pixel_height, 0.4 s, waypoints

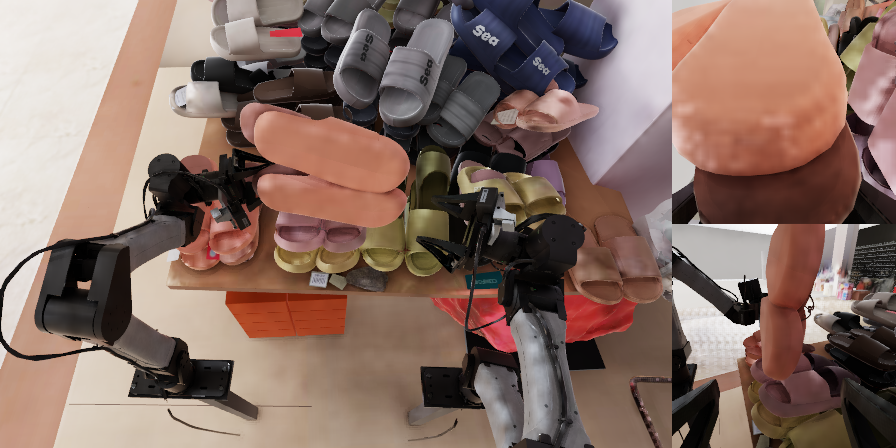R 158 560 344, -92 -2 39, 39 -2 92, 84. L -133 601 474, 99 -7 14, 8 99 -7, 69. Camera 881, -1 86 52, 100 1 0

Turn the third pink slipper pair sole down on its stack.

R385205323500498509501 L272176280500500500460
